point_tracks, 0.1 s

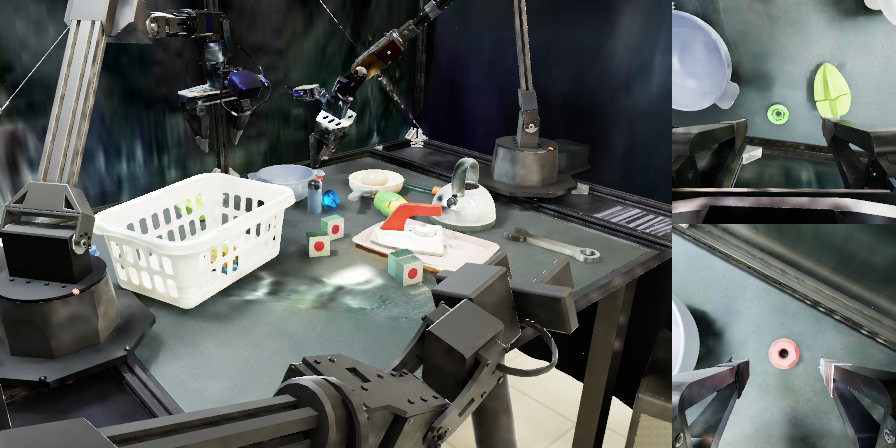R -35 -148 1404, -40 78 48, 37 -34 87, 56. L -222 -157 1194, 3 92 40, -69 31 -66, 64. Camera 448, 0 -93 -38
0: (342.4, 112.1, 1.347)
1: (313.9, 162.6, 1.372)
2: (327.0, 154.1, 1.437)
10: (213.6, 78.7, 1.147)
11: (202.0, 147.0, 1.167)
12: (237.4, 137.3, 1.222)

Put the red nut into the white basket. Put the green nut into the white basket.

0: (343.5, 113.1, 1.348)
1: (315.5, 163.8, 1.373)
2: (328.2, 155.2, 1.438)
10: (210.7, 97.7, 1.200)
11: (198.9, 162.3, 1.223)
12: (233.8, 152.5, 1.276)
